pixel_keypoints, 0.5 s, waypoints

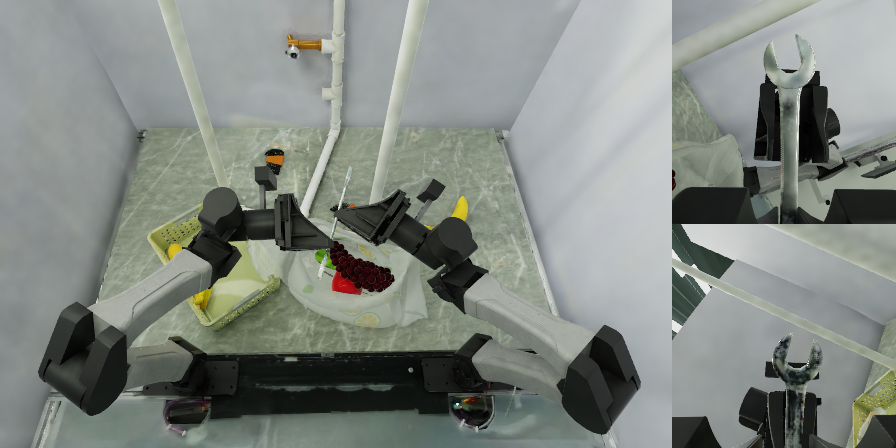R 9 -12 737, -83 -56 5, 1 8 100, 41. L -15 39 740, 100 -5 -1, -2 -13 -99, 14. Camera 953, 3 -52 -86

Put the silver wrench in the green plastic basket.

R575569506526500534528506524 L405534505468522532469524512
